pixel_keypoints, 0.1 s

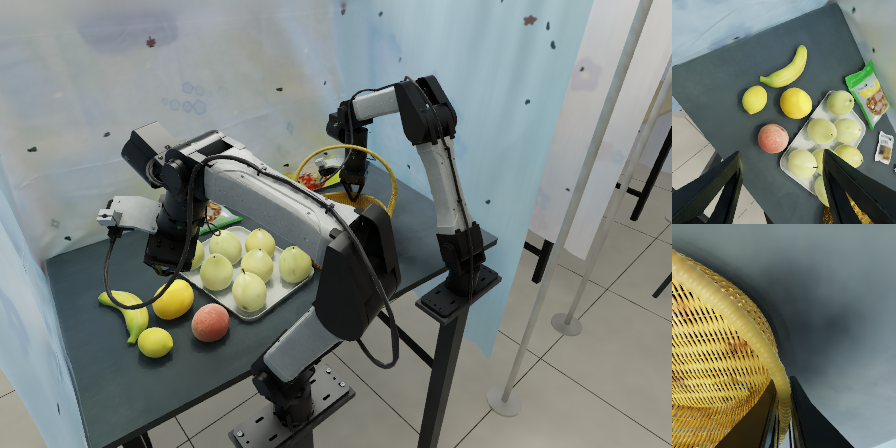R 48 -76 1235, -2 85 52, 23 -50 83, 10. L -275 47 732, -45 52 73, -3 -82 57, 65. Camera 719, -1 -82 -58

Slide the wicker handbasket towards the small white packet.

R523402495521465498522459492 L347485500337513498327576502
